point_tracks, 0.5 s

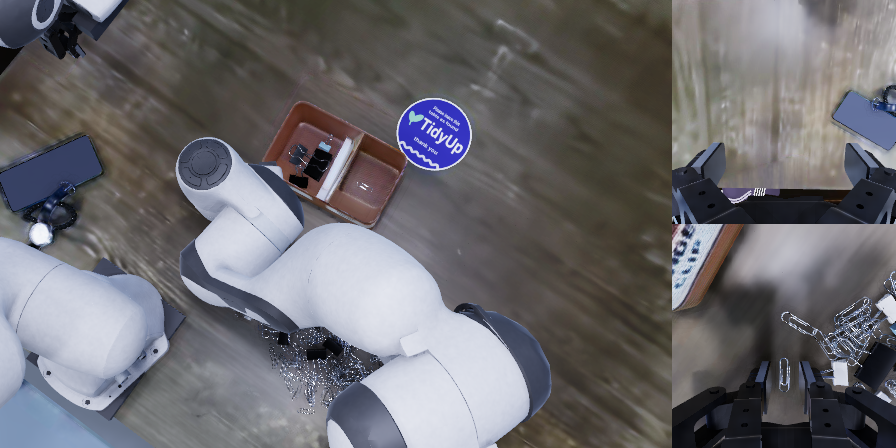R -163 -15 1251, 0 18 98, 8 98 -18, 22. L -311 -263 982, -3 17 99, -56 81 -15, 85. Camera 1252, 0 -17 -99
0: (228.3, 199.7, 1.133)
1: (237.7, 202.9, 1.255)
2: (239.0, 227.5, 1.247)
10: (69.1, -21.6, 0.864)
11: (74.2, 54.6, 0.974)
12: (123.1, -7.3, 0.990)

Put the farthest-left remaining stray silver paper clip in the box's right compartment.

0: (228.4, 200.0, 1.134)
1: (238.2, 209.4, 1.253)
2: (238.8, 221.1, 1.250)
10: (69.2, -21.6, 0.864)
11: (74.3, 54.6, 0.974)
12: (123.2, -7.3, 0.990)
